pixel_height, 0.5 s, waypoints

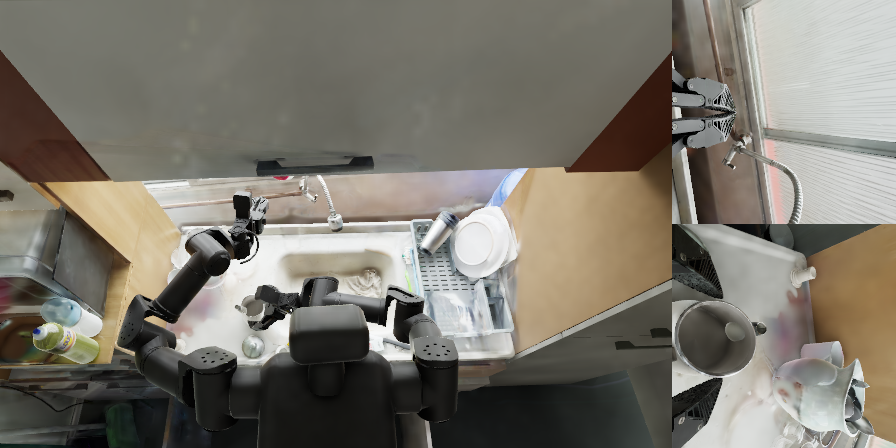R -285 1378 421, -77 63 14, 17 0 98, 93. L -235 1140 721, 10 47 88, 99 -1 -10, 0. Camera 1561, 1 88 48, 100 -1 0

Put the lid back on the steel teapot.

R249308185500500500501 L261199422500500500500
